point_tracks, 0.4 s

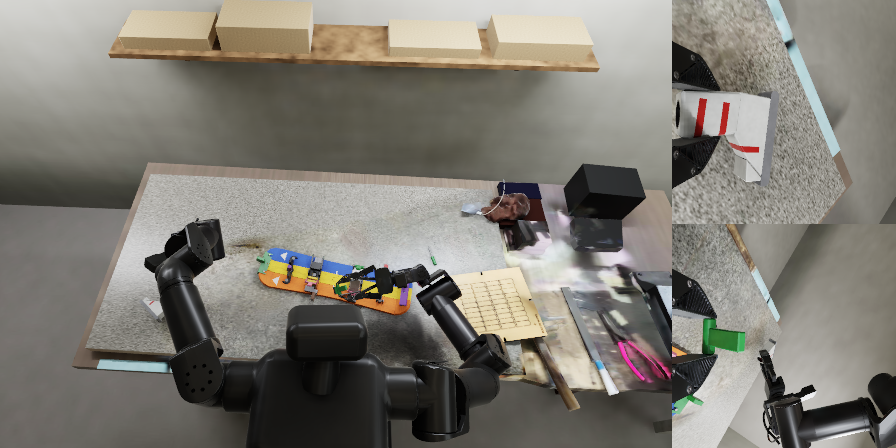R 15 203 1269, -98 20 7, -20 -98 9, 32. L -558 255 1365, -35 87 36, -84 -46 30, 40. Camera 1344, 0 -53 -85
0: (378.8, 281.7, 1.261)
1: (342.6, 297.5, 1.267)
2: (339.3, 280.8, 1.272)
10: (177.3, 270.5, 1.321)
11: (163.5, 295.3, 1.374)
12: (176.3, 304.6, 1.356)

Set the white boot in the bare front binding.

0: (378.8, 281.7, 1.261)
1: (341.6, 292.3, 1.268)
2: (340.3, 285.9, 1.270)
10: (175.7, 269.1, 1.313)
11: (166.2, 297.2, 1.359)
12: (170.5, 300.3, 1.354)
